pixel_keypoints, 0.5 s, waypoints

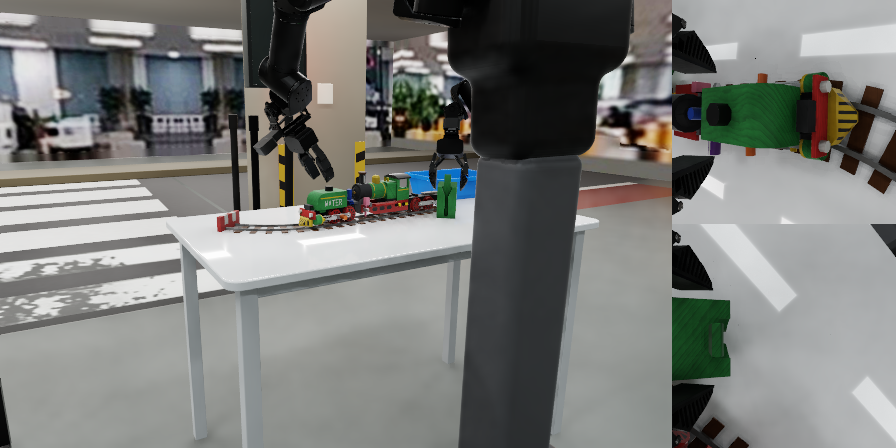R 347 -107 1546, -9 99 -9, -97 -6 25, 76. L -42 -131 1427, 42 76 49, -58 -19 80, 67. Camera 344, 0 -97 -23

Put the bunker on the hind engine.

R613393499619450503602449496 L467380500477430502495435498
